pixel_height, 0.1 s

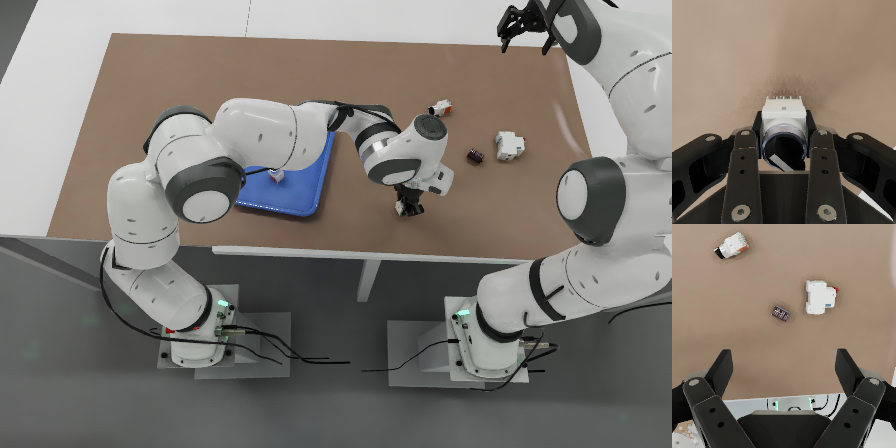R 431 677 717, 2 100 -1, 99 -2 -11, 88. L 189 988 471, 0 100 -4, 34 -4 -94, 33. Camera 1022, 0 92 39, 100 0 0

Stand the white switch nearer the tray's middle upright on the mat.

L406207024505498500468
